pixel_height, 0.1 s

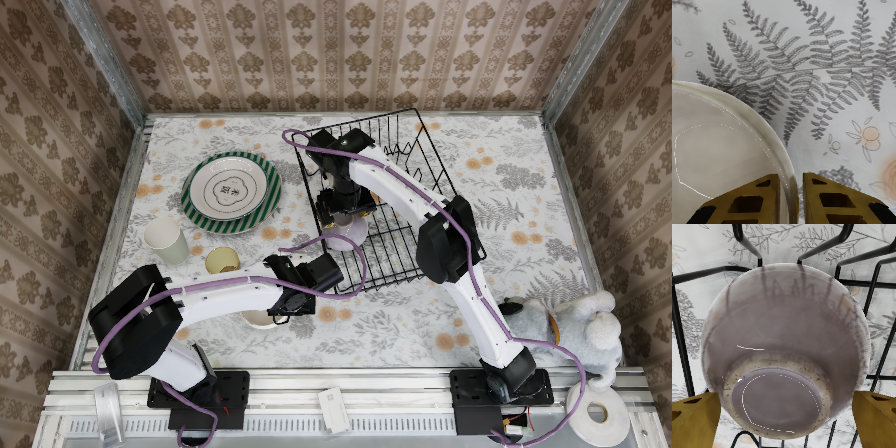R 18 898 523, -1 100 0, 94 1 33, 68. L -103 939 340, -10 95 29, 99 10 3, 7. Camera 992, 0 87 49, 100 0 0

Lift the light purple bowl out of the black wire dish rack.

R343216093501499501495 L293299056500499499529
